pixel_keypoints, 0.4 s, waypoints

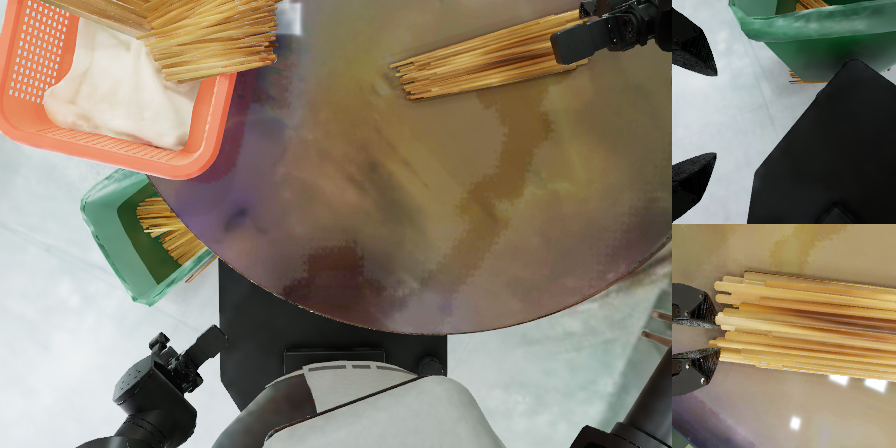R 423 -338 1020, -2 -27 96, -36 -90 -26, 19. L -333 282 1293, -13 -1 99, 63 77 9, 76. Camera 1040, 3 4 -100

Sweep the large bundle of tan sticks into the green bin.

R778195500749220501742182499 L338717500361723500330669500
